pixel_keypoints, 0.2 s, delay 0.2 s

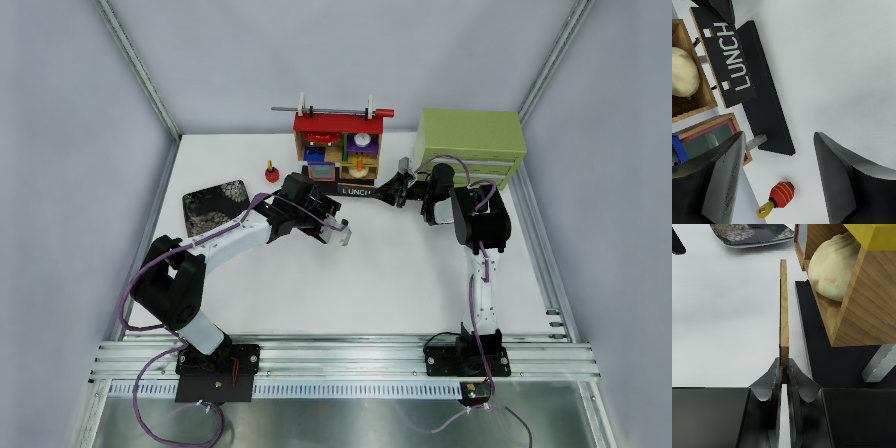R 111 -91 1067, -99 -10 7, 12 -88 45, 6. L -29 -35 979, 61 0 79, -33 91 25, 58. Camera 951, -1 -51 -86

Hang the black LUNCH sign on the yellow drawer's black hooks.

R579457505537455507538447504 L463477519488486523496452514
